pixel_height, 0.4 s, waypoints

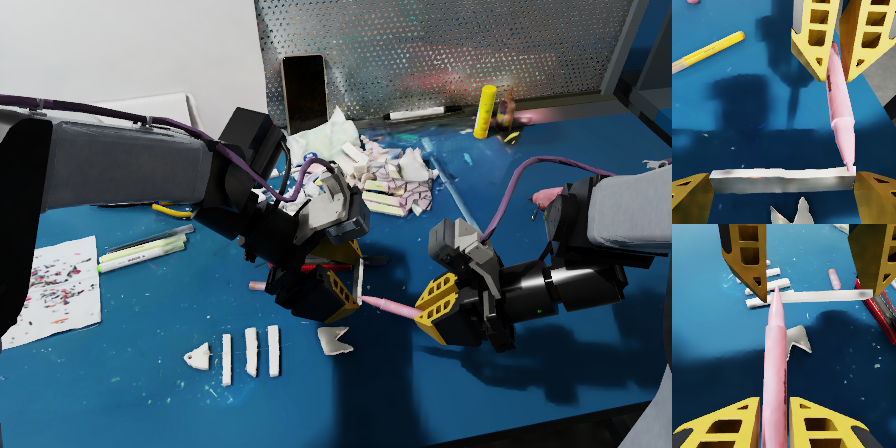R 97 477 361, -85 50 13, 17 3 98, 10. L 15 472 405, 80 59 -10, -8 -6 -99, 69. Camera 579, 0 69 73, 100 0 0

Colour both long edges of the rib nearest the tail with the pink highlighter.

R470312107502499495490 L342274119503498510496
